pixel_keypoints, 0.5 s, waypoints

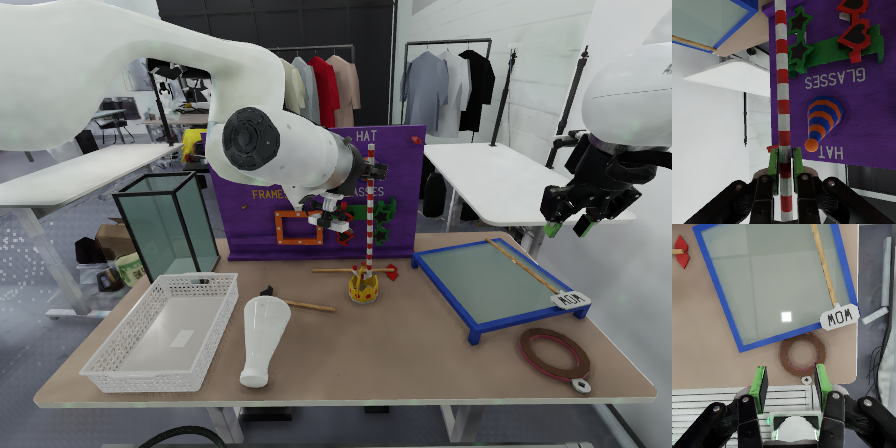R 419 11 544, 3 72 69, 100 -2 -2, 46. L 70 -108 623, 48 -4 87, -86 -22 46, 12. Camera 558, -4 -87 -48

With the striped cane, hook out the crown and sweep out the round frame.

R766427500708509500747508500 L507417509528428503537430512
